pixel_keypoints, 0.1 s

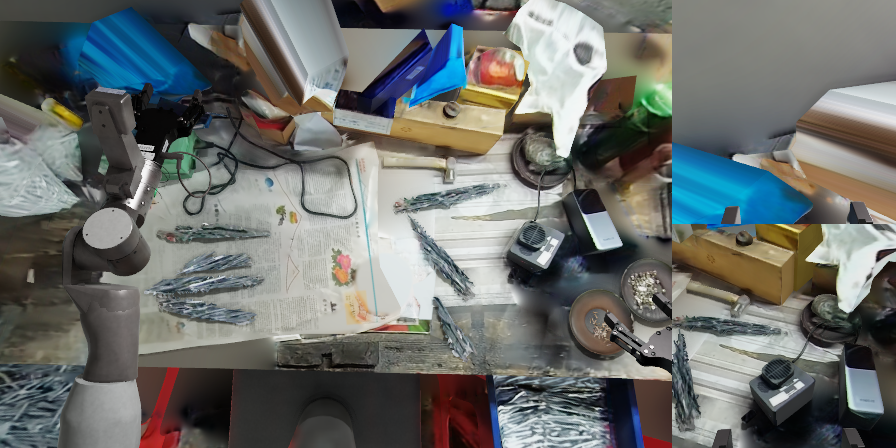R 420 122 687, -31 -62 72, 94 -33 11, 70. L -254 -200 765, 15 -86 48, 99 14 -4, 70. Camera 932, 0 -21 -98

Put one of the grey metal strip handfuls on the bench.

L308401494368322497312304499
